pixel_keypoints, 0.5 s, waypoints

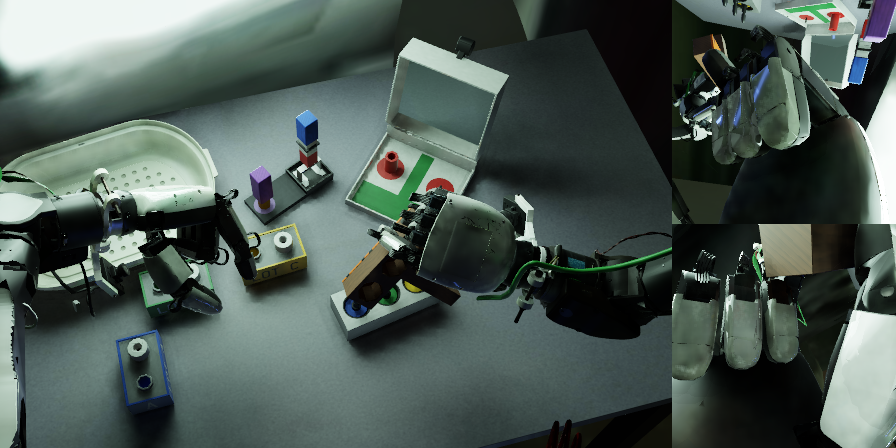R 78 21 943, -64 34 69, 76 41 50, 36, tips 41 103 69, 45 41 75, 24 75 5, 38 73 -10, 51 70 -25. L -123 72 951, 78 61 -14, 56 -58 59, 43, tips 34 -103 76, 36 -34 79, 22 -73 12, 37 -72 -1, 51 -71 -14. Camera 1008, 0 -50 -87

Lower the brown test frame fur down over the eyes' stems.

R645464531558519534581552513t500500500i500500500 L260522480348609512316658525t500500500i500499500
